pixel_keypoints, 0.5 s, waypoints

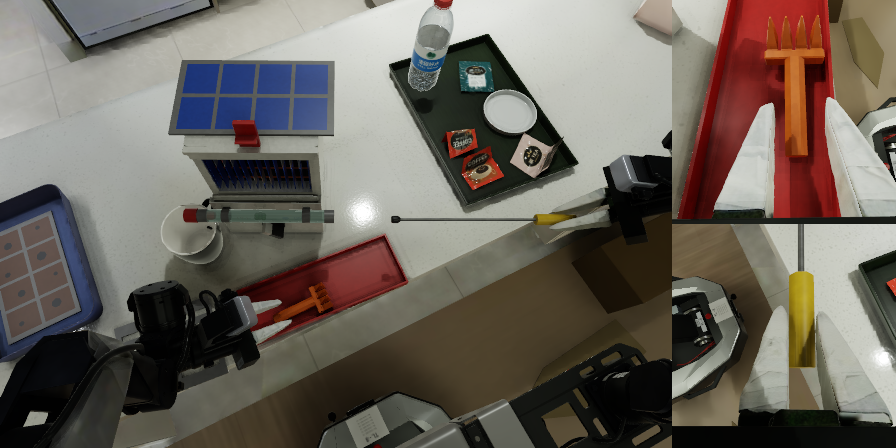R 343 -9 641, -79 24 57, 0 -92 39, 16. L -93 144 666, 82 -20 54, 43 83 -35, 29. Camera 717, 0 -38 -93

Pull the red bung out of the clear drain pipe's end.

R817460499723501504721482495 L332666401423640410405594425
